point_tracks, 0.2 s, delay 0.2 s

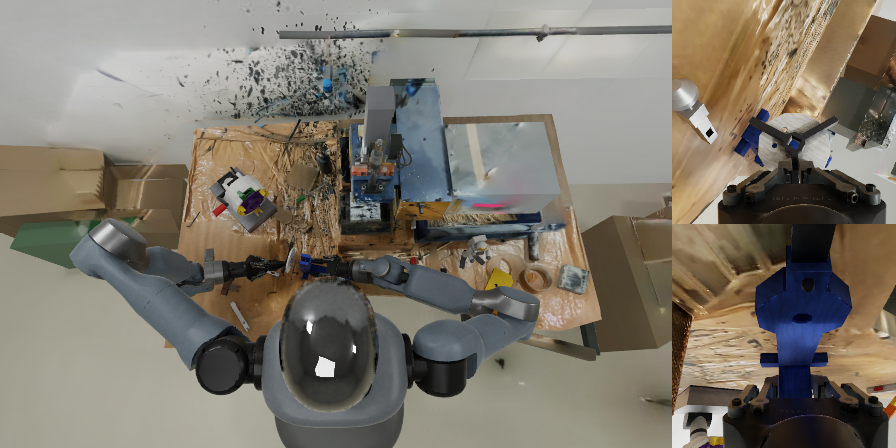R -92 146 1288, -84 0 54, -22 91 -35, 34. L -170 130 1230, 94 -9 32, 14 -75 -64, 8. Camera 1283, -1 -36 -93
0: (339.0, 269.3, 1.223)
1: (310.9, 259.6, 1.297)
2: (307.1, 274.7, 1.278)
10: (245.9, 268.9, 1.192)
11: (283.8, 261.1, 1.222)
12: (283.3, 266.9, 1.239)

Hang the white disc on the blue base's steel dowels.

0: (339.0, 269.3, 1.223)
1: (310.4, 261.8, 1.294)
2: (307.6, 272.5, 1.281)
10: (248.3, 270.6, 1.198)
11: (285.9, 263.0, 1.230)
12: (285.6, 267.3, 1.242)
